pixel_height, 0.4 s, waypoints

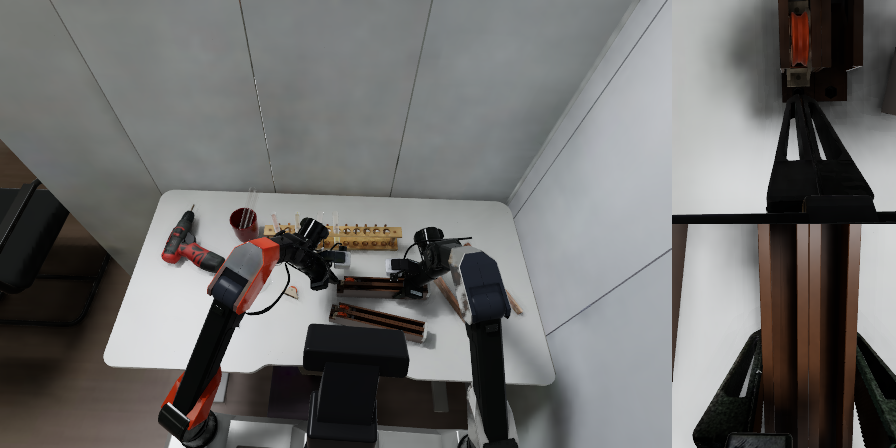R 184 1013 464, -50 86 2, 4 0 100, 42. L 12 1001 479, 58 82 -2, -4 0 -100, 0. Camera 1042, 1 83 56, 100 -1 0

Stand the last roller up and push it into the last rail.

R396288029500500500458 L333280043501500500500
